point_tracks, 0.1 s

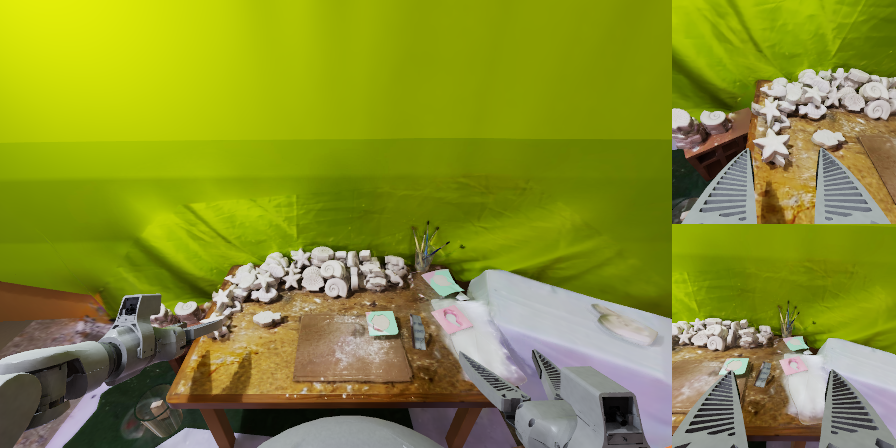R 291 239 483, 1 -14 99, 100 -3 -1, 119. L -335 251 670, 14 14 98, 99 -12 -12, 85. Base. Camera 661, -1 -86 -50
0: (552.5, 414.5, 0.364)
1: (460.4, 359.2, 0.483)
2: (539.0, 357.0, 0.482)
10: (163.4, 338.5, 0.553)
11: (220.4, 323.9, 0.664)
12: (181.1, 326.9, 0.677)
base: (0.000, 0.000, 0.000)

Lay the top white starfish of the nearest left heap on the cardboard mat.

10: (164.6, 336.1, 0.566)
11: (221.0, 322.4, 0.676)
12: (181.9, 325.6, 0.690)
